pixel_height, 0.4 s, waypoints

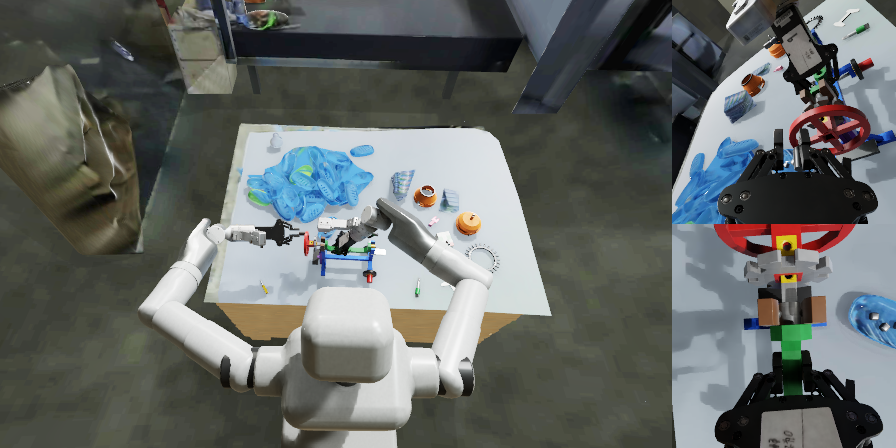R 4 1128 574, -50 86 4, 6 -1 100, 16. L -131 1047 594, 98 16 11, -1 60 -80, 14. Camera 1243, 1 86 51, 100 -1 0

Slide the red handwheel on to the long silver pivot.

R335249115499499500489 L298239161484501498486
